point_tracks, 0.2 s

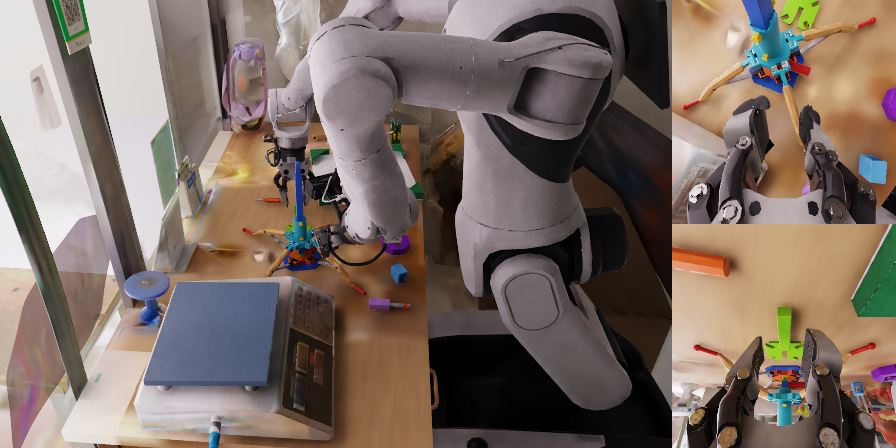R -100 -52 1438, 2 92 38, 99 -7 11, 39. L -15 37 1196, -39 23 89, 86 -26 44, 28. Camera 825, 0 -82 -58
0: (293.5, 156.6, 1.392)
1: (284.1, 203.8, 1.435)
2: (307.7, 202.3, 1.441)
10: (353.0, 229.4, 1.089)
11: (338.6, 238.9, 1.207)
12: (318.9, 245.1, 1.186)

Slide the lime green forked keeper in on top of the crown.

0: (293.5, 156.5, 1.392)
1: (283.9, 203.8, 1.435)
2: (308.0, 202.3, 1.441)
10: (360.8, 231.0, 1.097)
11: (341.8, 239.8, 1.212)
12: (323.3, 247.6, 1.188)
